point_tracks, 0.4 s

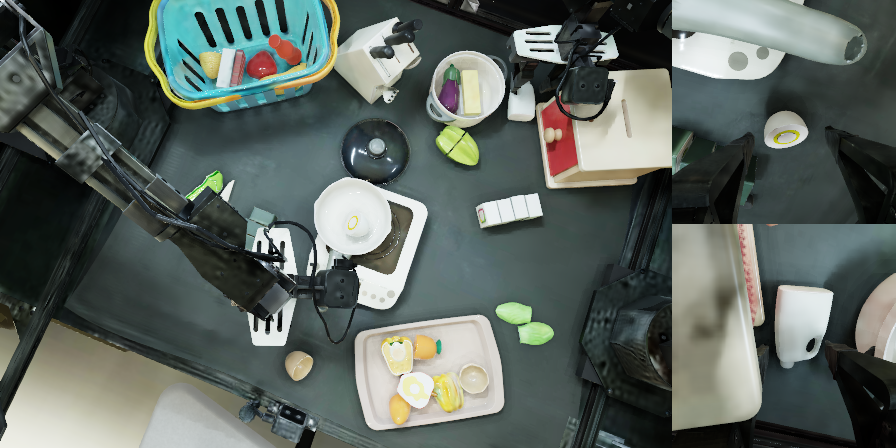R 322 -228 715, -8 35 93, -100 -1 -8, 42. L -93 95 656, 0 15 99, -1 99 -15, 55. Camera 706, 1 -15 -99
0: (571.7, 31.2, 0.604)
1: (547.4, 87.5, 0.718)
2: (511.3, 86.3, 0.713)
10: (262.1, 285.4, 0.538)
11: (274.4, 311.7, 0.650)
12: (276.1, 261.7, 0.662)

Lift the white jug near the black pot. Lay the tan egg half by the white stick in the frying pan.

0: (569.2, 34.9, 0.612)
1: (545.2, 89.6, 0.726)
2: (509.8, 88.5, 0.721)
10: (263.8, 283.6, 0.561)
11: (274.8, 308.5, 0.674)
12: (276.6, 261.0, 0.685)
